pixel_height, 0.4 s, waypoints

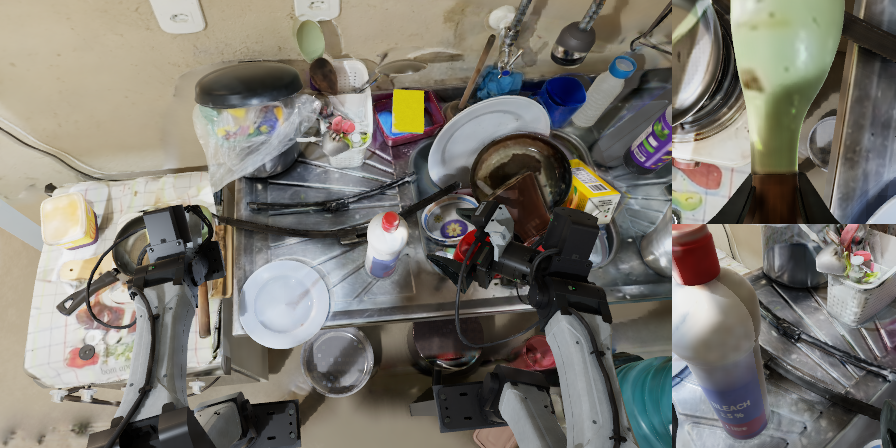R 180 696 278, -77 35 52, 57 2 82, 97. L -267 790 272, -14 89 43, 97 5 23, 18. Camera 884, -1 92 40, 100 1 0

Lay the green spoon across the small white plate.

R449236188500500500501 L255279100496565496482
